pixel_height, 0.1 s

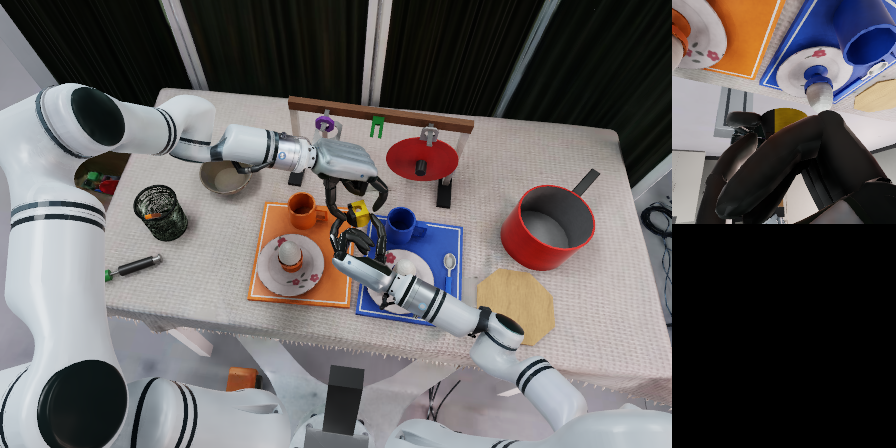R 44 678 375, 5 22 97, -100 6 4, 43, tips -24 96 120, -41 131 137, -37 79 86, -44 88 62, -63 86 55. L 42 661 377, 24 75 -62, 95 -5 31, 51, tips 7 89 122, 25 131 144, 24 83 82, 40 84 70, 57 81 61. Camera 834, 0 88 47, 100 0 0

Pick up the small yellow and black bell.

R359218156500500500457t500500500r500500500l500500500 L356206182500500500506t500501499i500500500m500500500
